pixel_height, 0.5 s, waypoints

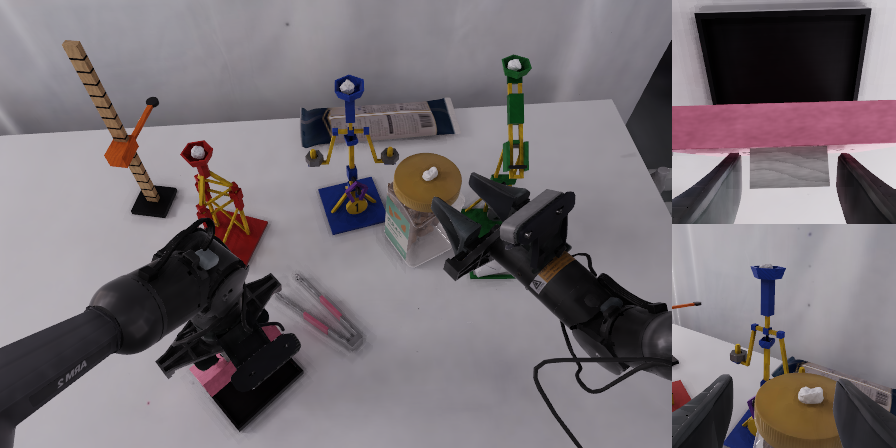R 127 497 388, -59 2 81, 81 0 59, 54. L -161 618 258, -12 99 10, -74 -2 -67, 47. Camera 707, -3 82 58, 100 4 0

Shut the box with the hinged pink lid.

R460195211500500500501 L250368063508498506501
